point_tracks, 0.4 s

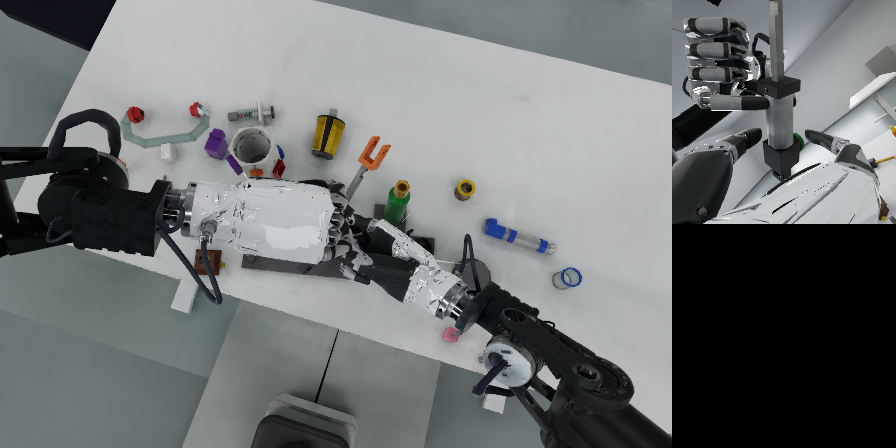R -10 14 549, -92 -24 -33, -15 -56 82, 38, tips 0 99 197, -1 167 206, -11 117 143, -31 122 144, -48 129 144. L -5 -5 530, 46 -4 88, 81 41 -41, 22, tips 26 104 197, 28 158 206, 31 119 145, 49 121 142, 66 128 140. Camera 760, -2 -27 -96
0: (414.3, 256.9, 0.588)
1: (331.1, 250.2, 0.525)
2: (324.6, 222.2, 0.572)
3: (0.000, 0.099, 0.197)
4: (-0.001, 0.167, 0.206)
5: (-0.011, 0.117, 0.143)
6: (-0.031, 0.122, 0.144)
7: (-0.048, 0.129, 0.144)
10: (270.3, 224.4, 0.423)
11: (347.1, 227.6, 0.521)
12: (317.3, 212.4, 0.538)
13: (0.026, 0.104, 0.197)
14: (0.028, 0.158, 0.206)
15: (0.031, 0.119, 0.145)
16: (0.049, 0.121, 0.142)
17: (0.066, 0.128, 0.140)

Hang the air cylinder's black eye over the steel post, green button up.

0: (413.0, 256.2, 0.586)
1: (327.2, 239.8, 0.538)
2: (324.9, 230.0, 0.555)
3: (-0.001, 0.105, 0.196)
4: (-0.002, 0.160, 0.204)
10: (270.3, 223.6, 0.424)
11: (338.7, 222.5, 0.526)
12: (324.6, 215.4, 0.534)
